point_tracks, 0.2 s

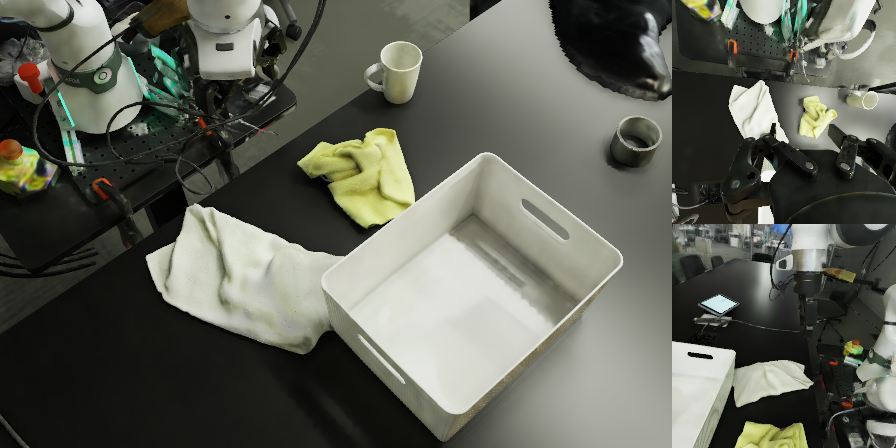R -131 -188 1045, 1 37 93, 69 -68 26, 88. Camera 1101, 0 -55 -84
0: (235.4, 47.0, 0.934)
1: (220.1, 119.4, 1.031)
2: (273.1, 73.1, 1.059)

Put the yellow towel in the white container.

0: (243.2, 49.0, 0.946)
1: (227.9, 120.3, 1.044)
2: (280.4, 74.7, 1.071)
